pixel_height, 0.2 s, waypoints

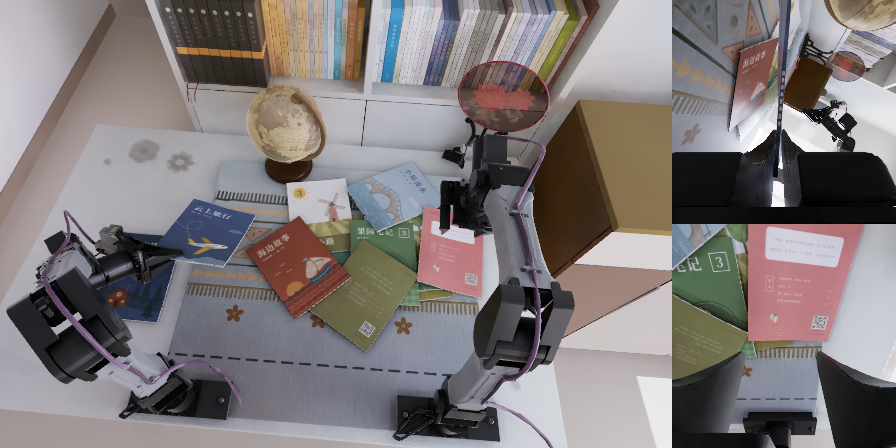R 289 791 448, 2 95 33, 100 0 -8, 70. L -335 828 400, 67 40 63, 10 -89 45, 5. Camera 966, 2 87 50, 100 -2 0

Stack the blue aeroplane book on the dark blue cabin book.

R459229175499500500499 L155254139510505498495
